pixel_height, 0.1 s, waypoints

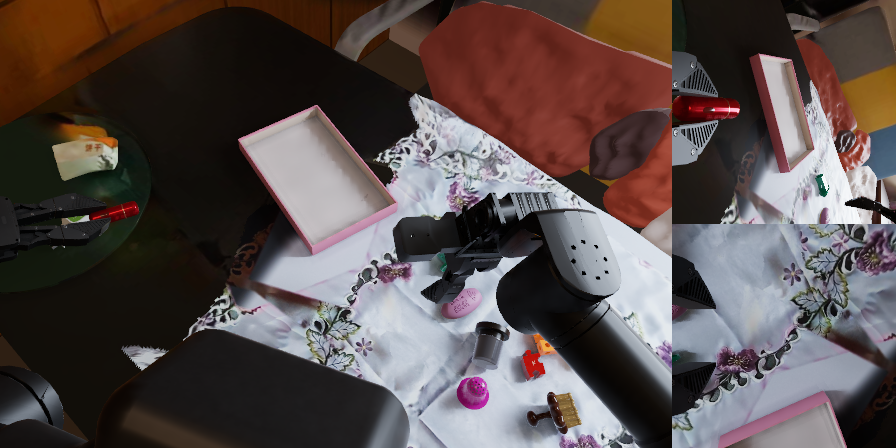R 142 773 418, -24 95 18, -14 -22 97, 52. L -380 749 508, 79 42 45, 39 22 -89, 22. Camera 876, 0 83 55, 100 0 0

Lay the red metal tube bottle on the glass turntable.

R437273099497493497501 L078216122499498499478
